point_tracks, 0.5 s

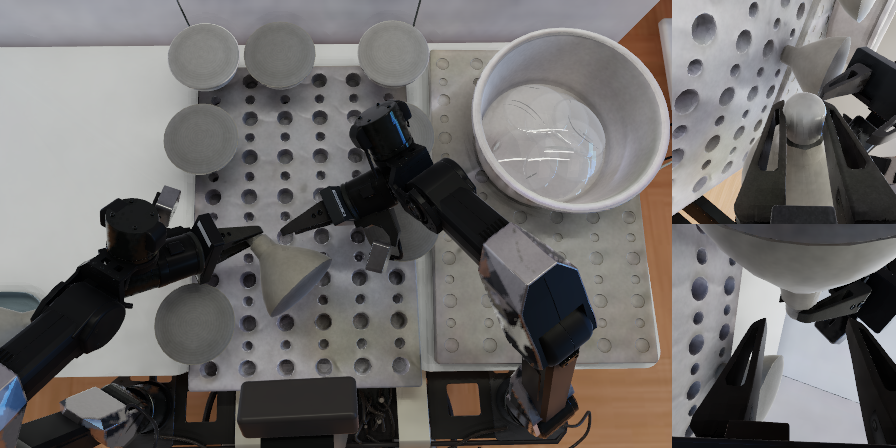R -55 6 709, -88 41 24, -26 1 -96, 50. L -122 18 728, 78 -25 57, 38 -54 -75, 23. Camera 868, 1 -20 -98
0: (374.0, 191.5, 0.680)
1: (304.9, 227.8, 0.743)
2: (288.0, 228.6, 0.676)
10: (169.8, 261.0, 0.659)
11: (254.9, 228.5, 0.711)
12: (247.3, 244.5, 0.744)

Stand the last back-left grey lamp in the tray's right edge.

0: (349.7, 203.9, 0.692)
1: (284.6, 240.8, 0.754)
2: (266.0, 242.7, 0.687)
10: (169.8, 261.2, 0.659)
11: (252.8, 233.2, 0.720)
12: (249.3, 240.5, 0.735)
